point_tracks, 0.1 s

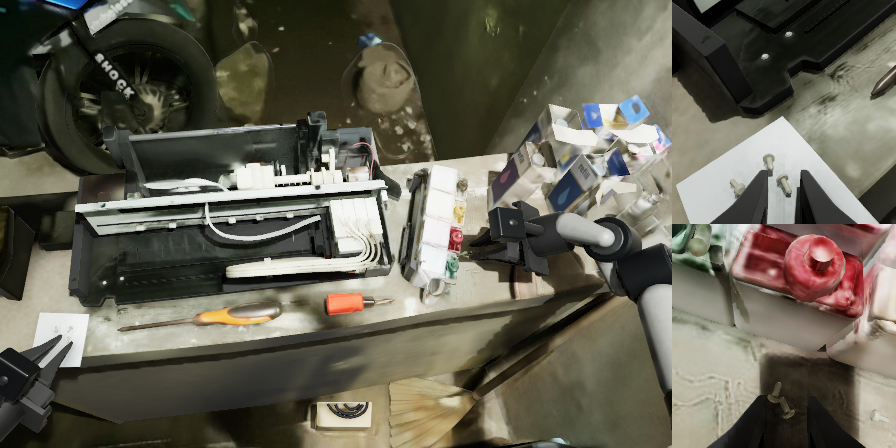R 221 41 780, -72 24 65, -2 -95 32, 17. L -369 164 673, 32 -56 76, 80 59 10, 13. Camera 713, 7 -46 -88
0: (556.1, 233.1, 0.701)
1: (479.9, 262.4, 0.774)
2: (477.1, 239.1, 0.786)
10: (-16.5, 424.2, 0.581)
11: (70.8, 353.5, 0.674)
12: (49.4, 339.4, 0.671)

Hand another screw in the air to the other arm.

0: (553.9, 233.5, 0.703)
1: (478.0, 262.6, 0.776)
2: (475.3, 238.8, 0.788)
10: (-16.5, 424.2, 0.581)
11: (72.6, 354.7, 0.674)
12: (47.6, 338.2, 0.671)
